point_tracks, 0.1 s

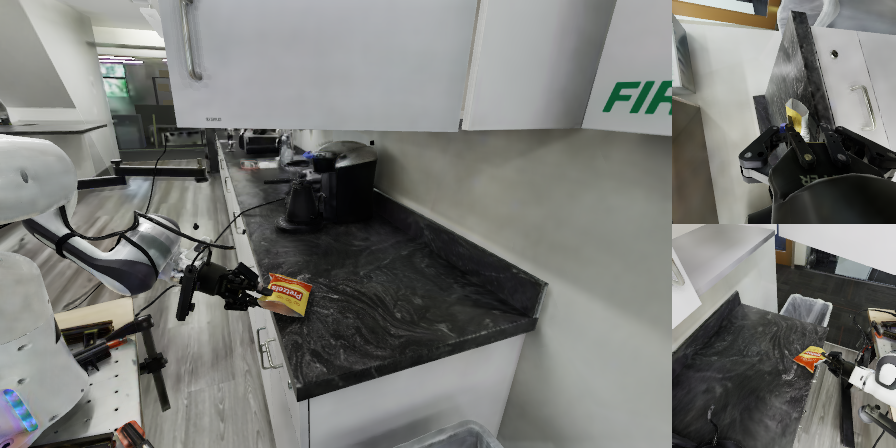R -172 181 794, 93 36 6, -35 83 45, 35. Camera 707, 2 -93 -36
0: (218.7, 281.1, 0.787)
1: (268.5, 290.0, 0.781)
2: (262.8, 306.4, 0.806)

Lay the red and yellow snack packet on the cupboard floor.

0: (218.3, 278.7, 0.780)
1: (267.8, 289.6, 0.777)
2: (263.2, 302.8, 0.796)
